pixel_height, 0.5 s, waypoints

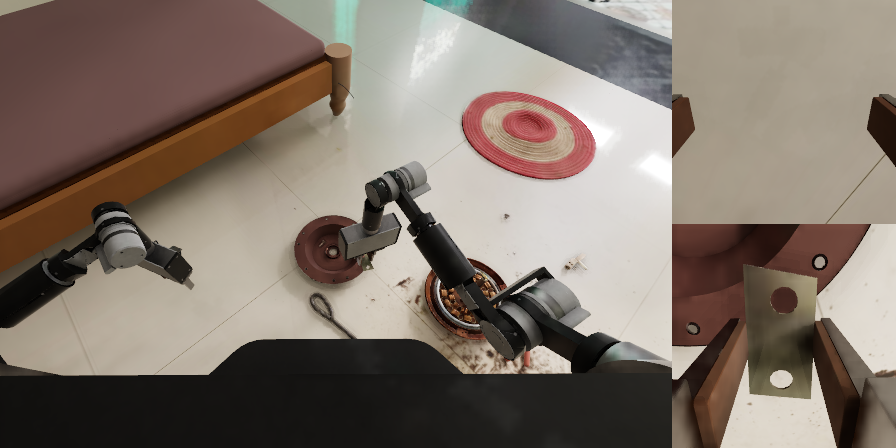R 80 793 393, 0 100 0, 94 0 35, 27. L -412 777 326, 0 100 -1, 92 0 -38, 73. Base. Camera 878, 0 84 54, 100 0 0

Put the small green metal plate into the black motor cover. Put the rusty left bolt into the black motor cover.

R348241061500519500473 L177280101500500500501 B500500501
